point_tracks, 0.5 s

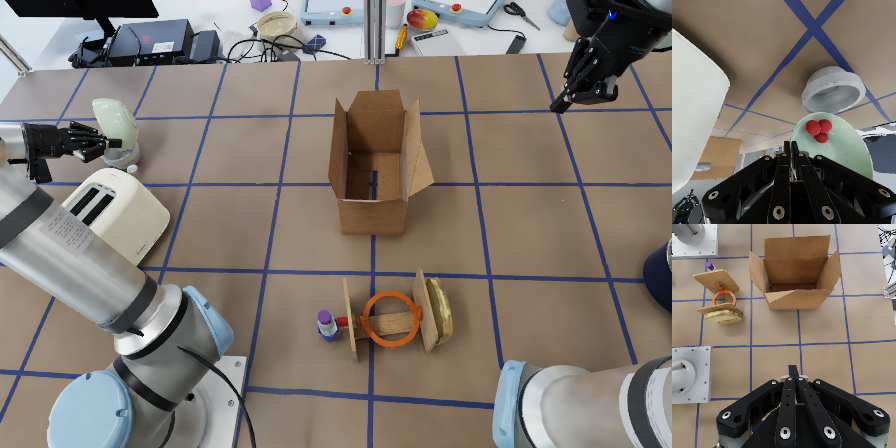R 363 -192 609, -18 47 87, 8 -87 49, 0. L -537 -200 918, 72 -13 68, -56 -69 46, 6. Camera 775, -8 -49 -87
0: (622.5, 39.0, 0.505)
1: (561.8, 109.8, 0.604)
2: (559.2, 100.8, 0.614)
10: (55.0, 141.3, 0.837)
11: (113.9, 138.9, 0.924)
12: (117.1, 145.3, 0.912)

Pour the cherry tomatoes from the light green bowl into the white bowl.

0: (622.4, 39.1, 0.505)
1: (561.8, 109.8, 0.604)
2: (559.2, 101.0, 0.614)
10: (50.6, 148.7, 0.847)
11: (109.8, 140.8, 0.921)
12: (112.0, 145.6, 0.911)
